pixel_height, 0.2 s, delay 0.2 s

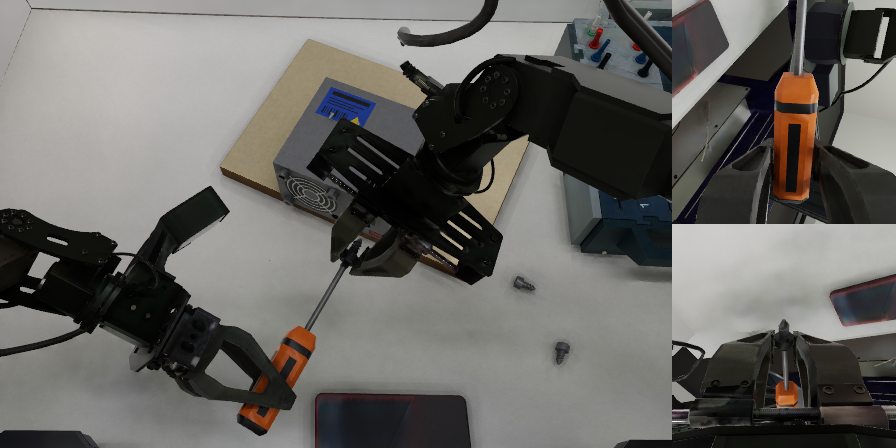R -2 444 191, -48 87 -11, 79 38 -48, 13. L -70 449 82, 80 49 -35, 43 -87 -23, 24. Camera 677, -3 89 45, 100 4 0

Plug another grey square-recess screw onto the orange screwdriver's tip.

R352257234500499500517 L266390228500500500476
